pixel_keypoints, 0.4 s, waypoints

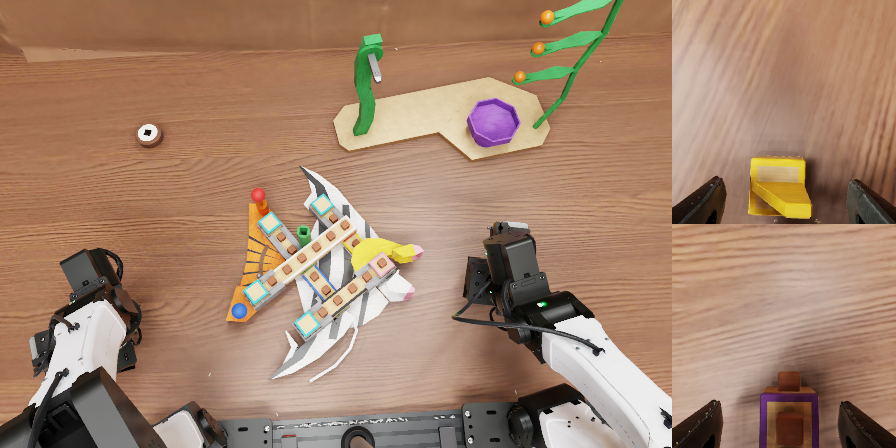R 262 79 858, 5 -18 98, 100 9 -3, 57. L -388 210 821, -47 46 75, -36 -88 31, 60. Camera 888, 0 -34 -94

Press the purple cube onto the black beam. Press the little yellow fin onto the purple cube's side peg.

R668608530629573526670580526 L280664524267664522275728522
